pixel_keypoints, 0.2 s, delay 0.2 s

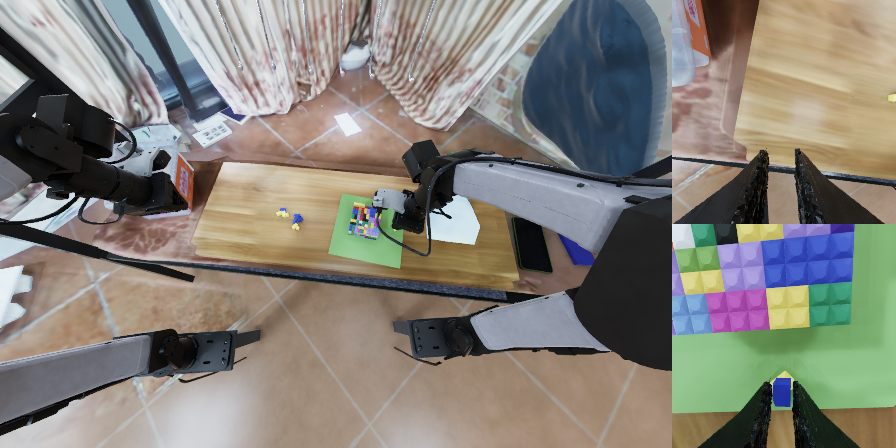R 169 1 578, -18 39 90, 29 -86 43, 17. L -354 -41 470, 10 18 98, 98 -18 -6, 20. Camera 555, 2 -40 -92

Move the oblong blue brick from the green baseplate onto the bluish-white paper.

R584472506559512502562491508 L286444500354470500335475501
